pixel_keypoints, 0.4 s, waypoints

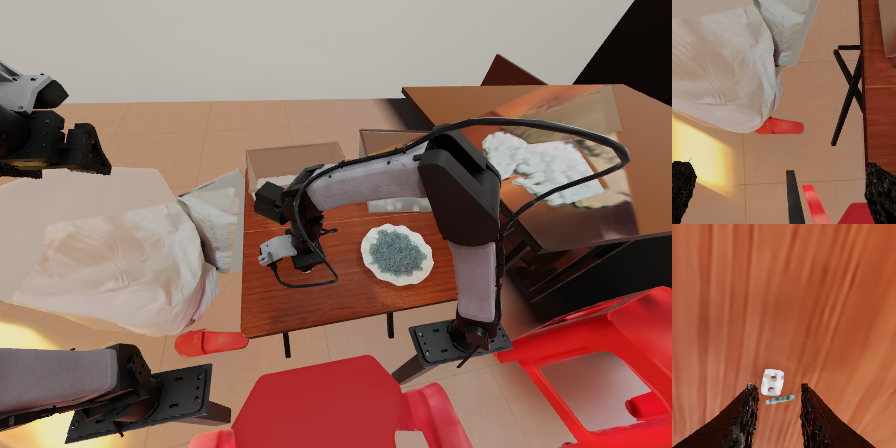R -76 99 628, -10 63 77, -36 -75 56, 26. L -402 -84 385, -12 24 96, 99 -8 15, 94. Camera 577, 7 -64 -77

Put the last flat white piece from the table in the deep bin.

R469526529475581519468555527 L141342499
